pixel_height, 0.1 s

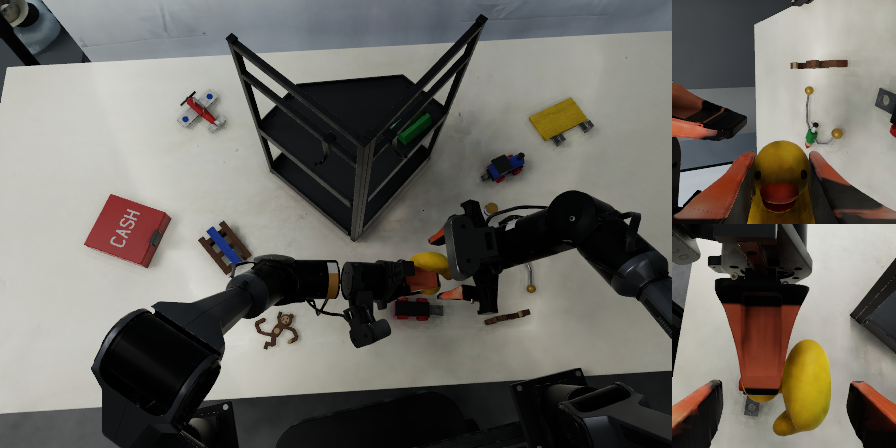R 157 713 165, -56 82 -6, -5 4 100, 83. L 134 739 145, 94 33 4, -33 94 -5, 33. Camera 874, -1 95 31, 100 1 0

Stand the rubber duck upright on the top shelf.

R459263186500499498501 L425284134500500500489
